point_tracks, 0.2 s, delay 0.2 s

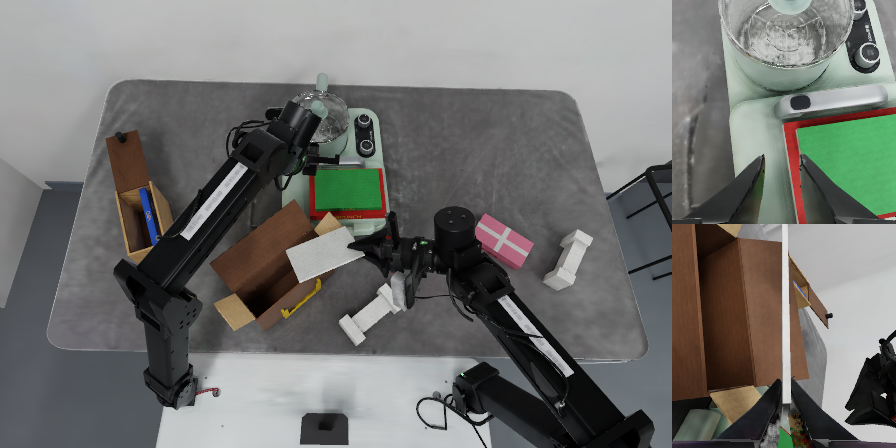R 34 42 725, -91 -8 40, -20 -77 -61, 3. L -73 -133 816, 9 -16 98, 99 8 -8, 18. Camera 941, 4 -39 -92
0: (420.6, 254.0, 0.677)
1: (355.9, 251.5, 0.732)
2: (353.7, 242.3, 0.718)
10: (288.1, 159.1, 0.698)
11: (309.3, 159.6, 0.815)
12: (291.0, 158.3, 0.818)

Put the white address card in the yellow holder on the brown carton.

0: (416.0, 235.9, 0.671)
1: (352.5, 255.4, 0.717)
2: (349.2, 245.0, 0.714)
10: (214.5, 204.6, 0.642)
11: (269.1, 185.0, 0.731)
12: (252.5, 179.7, 0.745)
